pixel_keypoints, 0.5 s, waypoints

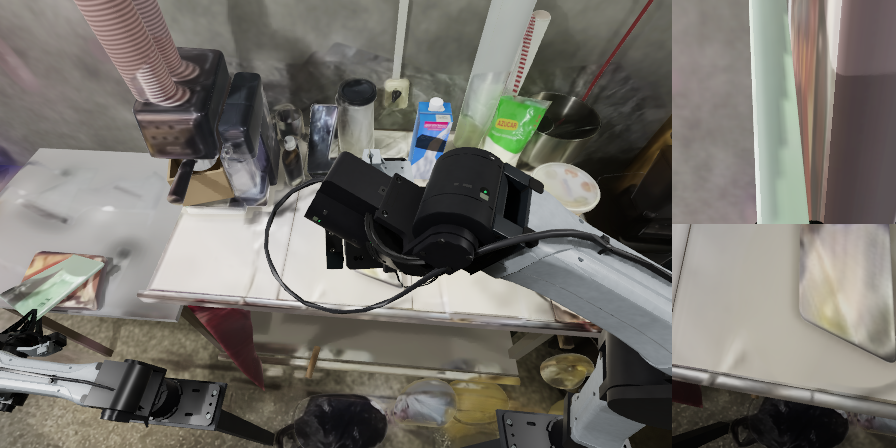R 54 19 488, -10 1 100, 99 -4 10, 98. L -776 235 889, -1 -79 61, 5 61 79, 12. Camera 868, -4 -58 -81

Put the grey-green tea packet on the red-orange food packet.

R561525500 L179704509207636504202630515
